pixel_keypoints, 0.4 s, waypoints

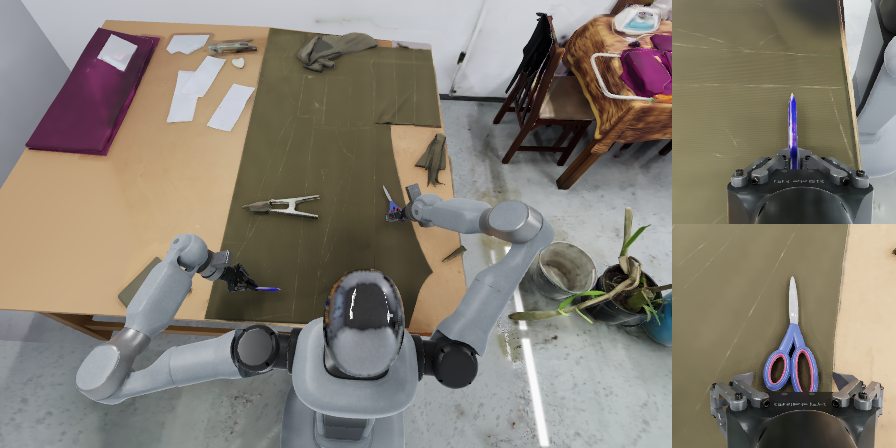R 241 -38 1477, -17 4 99, 95 -27 17, 94. L -271 217 1272, 49 45 74, -3 86 -51, 10. Camera 1267, 1 -51 -86

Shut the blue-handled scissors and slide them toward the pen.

R570483502554488506565483498 L396577500420600502421591498
